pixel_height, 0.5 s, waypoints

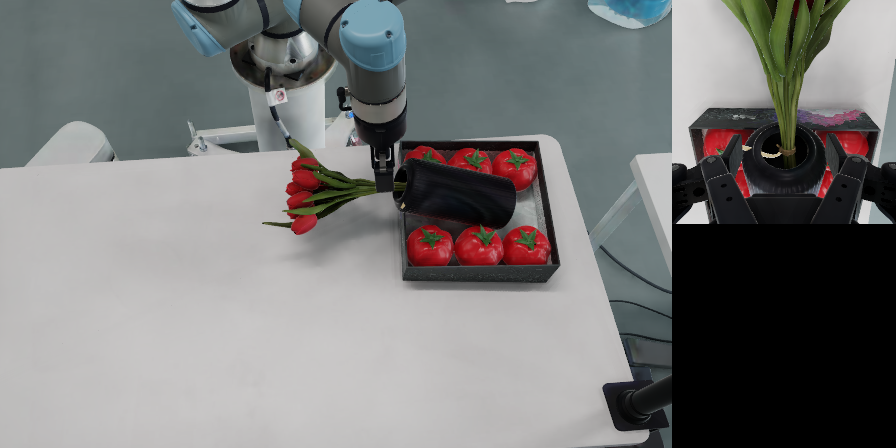R 86 808 536, 12 99 1, 0 -1 100, 70. Camera 973, 1 88 47, 100 -1 0

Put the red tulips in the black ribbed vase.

R384140242500500500499
